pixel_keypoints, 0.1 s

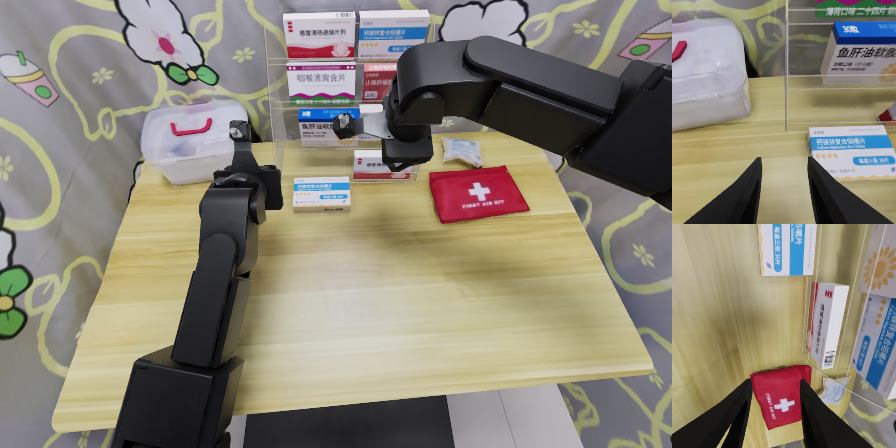R 102 -114 511, 0 30 95, -1 -95 30, 36. L -138 -89 553, 0 -42 91, 100 -1 0, 35. Base. Camera 564, -1 -51 -86

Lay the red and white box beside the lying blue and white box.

R576332500560421501558382498 L408461500440428500413429500 B508501499
